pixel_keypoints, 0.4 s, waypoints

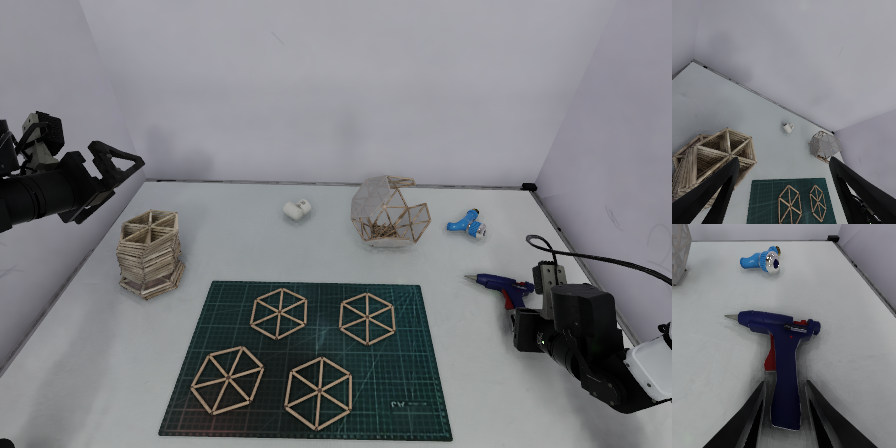R 357 175 673, 5 -8 100, 100 4 -4, 40. L -351 -76 580, 34 -31 89, 77 -45 -45, 94. Camera 589, 2 -76 -65

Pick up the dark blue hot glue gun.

R731664473686628477697630480 L208457500
